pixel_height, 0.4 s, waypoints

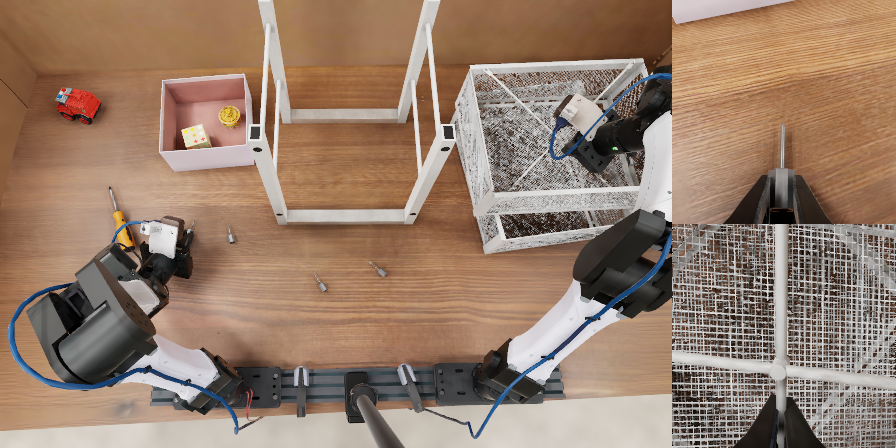R 459 728 414, -17 93 34, 65 -15 74, 4. L -321 880 285, 23 54 81, 97 -1 -26, 12. Camera 893, 0 94 34, 100 0 0

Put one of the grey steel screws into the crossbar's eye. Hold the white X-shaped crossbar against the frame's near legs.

R576141191507499501496 L185234027500500500488
